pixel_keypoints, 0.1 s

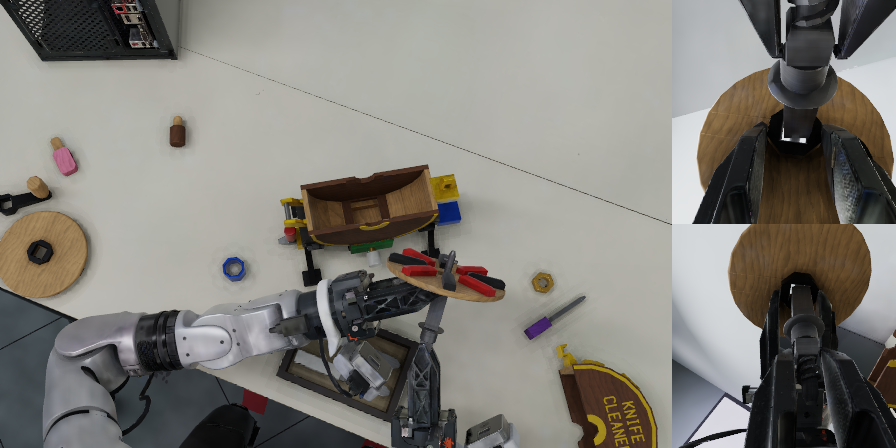R 85 126 735, -3 -99 -15, 22 -15 96, 12. L 92 61 722, 94 -24 -26, 22 -15 96, 31. Camera 942, 0 -30 -95

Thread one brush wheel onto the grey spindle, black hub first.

R587860500585696509587687493 L481628504598588487596594529
